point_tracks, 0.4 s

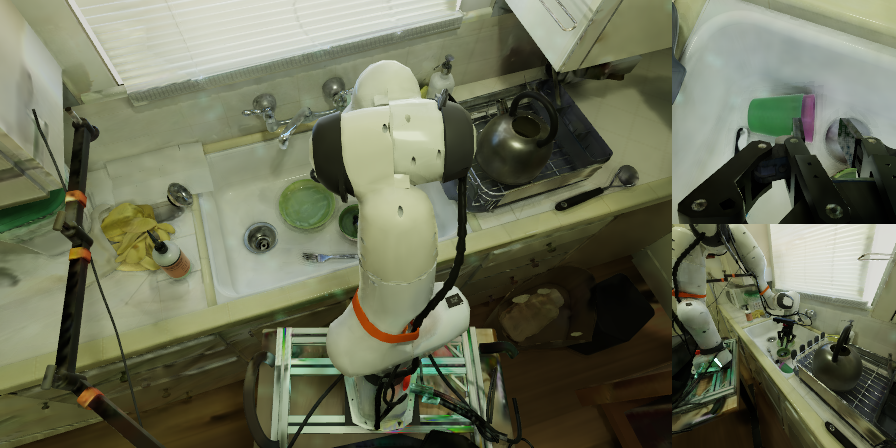R 185 -60 1189, 35 72 60, -79 57 -22, 34. Camera 1075, 0 -45 -89
0: (391.3, 167.4, 1.117)
1: (410.5, 196.9, 1.194)
2: (395.7, 207.6, 1.183)

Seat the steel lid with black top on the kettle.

0: (374.7, 180.3, 1.177)
1: (395.7, 209.1, 1.247)
2: (381.1, 219.3, 1.235)
